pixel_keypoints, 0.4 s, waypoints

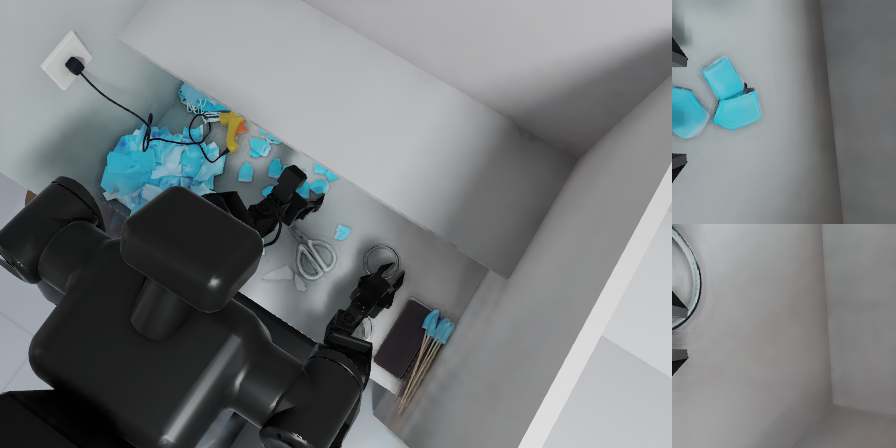R 137 115 1424, 60 -50 62, 73 66 -18, 21. L -62 -82 1448, 52 -38 77, 73 66 -17, 56. Camera 1431, 0 -25 -97

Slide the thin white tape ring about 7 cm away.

R529617500554568499561578501 L445474493484461494464434493
